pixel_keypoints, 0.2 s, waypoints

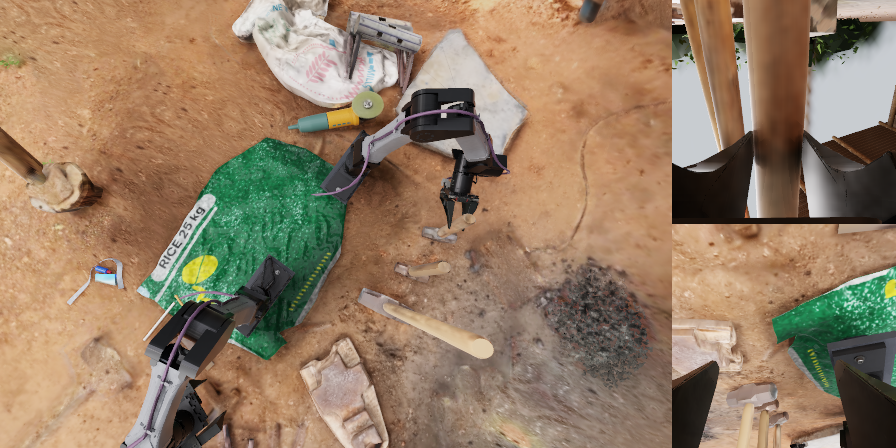R -309 433 865, 2 16 99, -59 -80 14, 87. L 335 2 981, -13 96 26, 99 14 -5, 34. Camera 1160, 0 -17 -98

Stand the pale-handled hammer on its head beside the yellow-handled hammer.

R355790500388792499363732500 L626439504621502504613501502
